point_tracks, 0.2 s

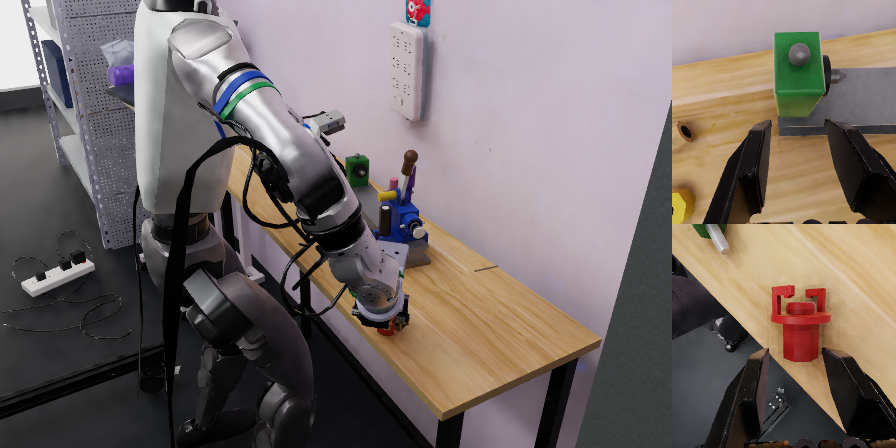R 70 145 888, 12 47 87, 97 13 -21, 39. L 6 -113 1247, 67 51 54, 32 46 -83, 38. Camera 585, 0 -88 -48
0: (378.4, 292.0, 0.783)
1: (363.7, 319.4, 0.894)
2: (403.2, 326.0, 0.882)
10: (298.2, 135.2, 1.181)
11: (343.8, 174.8, 1.223)
12: (334.5, 164.1, 1.271)

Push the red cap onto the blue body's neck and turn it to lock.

0: (380.0, 296.4, 0.796)
1: (366.0, 323.8, 0.906)
2: (404.9, 330.2, 0.894)
10: (298.1, 135.2, 1.181)
11: (343.7, 174.9, 1.222)
12: (334.4, 164.0, 1.271)
